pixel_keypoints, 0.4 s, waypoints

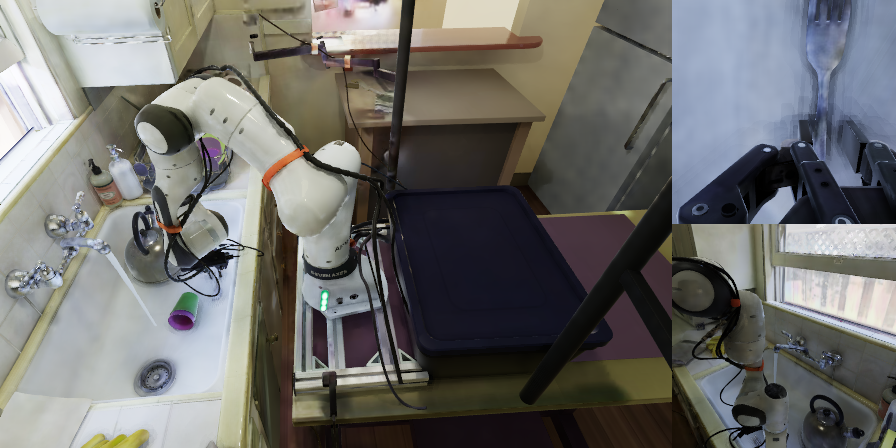R -419 175 1320, 5 71 70, -98 17 -10, 30. Camera 862, 0 -74 -67

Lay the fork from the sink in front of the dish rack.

R374544503389576502378579503
